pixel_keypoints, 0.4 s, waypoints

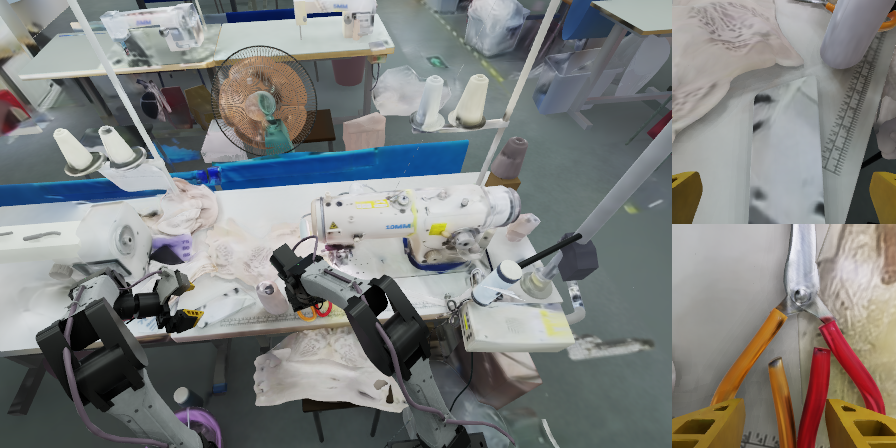R -75 207 929, -1 40 91, 93 -32 15, 40. L -364 196 859, 71 6 70, 51 64 -57, 84. Camera 871, -2 -64 -77

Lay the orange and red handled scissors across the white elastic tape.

R473601508466623505488610505 L307620502365640497354589503
